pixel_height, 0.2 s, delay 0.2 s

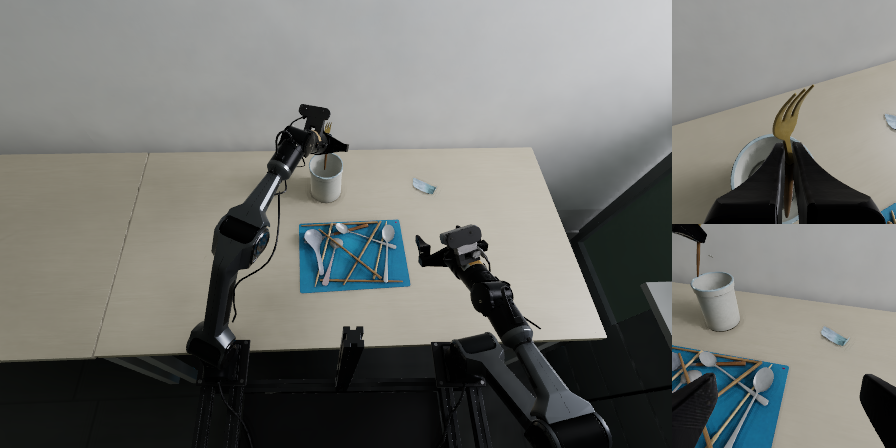R 272 801 440, -23 44 87, 97 -1 26, 100. L -7 804 743, 31 69 65, 94 -11 -33, 6. Camera 1046, 2 86 51, 100 -2 0

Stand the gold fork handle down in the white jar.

R439236245500500500500 L330151177498504506494
